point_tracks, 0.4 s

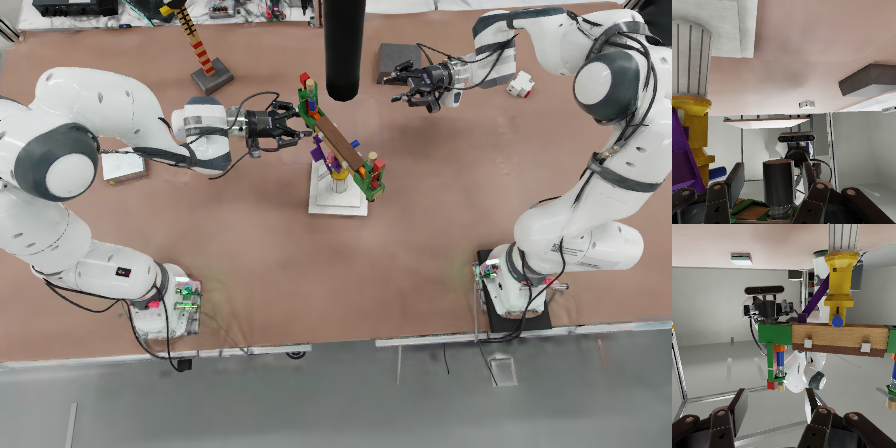R 149 -366 1020, -92 30 -25, 36 90 -25, 54. L -81 -287 1068, 94 -9 31, -18 -95 26, 54. Camera 1164, 0 -29 -96
0: (428.6, 80.7, 1.049)
1: (385.4, 78.8, 1.029)
2: (396.0, 100.8, 1.011)
10: (265.2, 123.7, 1.030)
11: (305.4, 111.9, 1.077)
12: (309.6, 134.9, 1.058)

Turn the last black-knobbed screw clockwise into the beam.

0: (428.7, 80.8, 1.049)
1: (385.4, 78.8, 1.029)
2: (396.1, 100.9, 1.011)
10: (270.9, 105.8, 1.061)
11: (314.4, 113.3, 1.089)
12: (305.3, 134.5, 1.070)
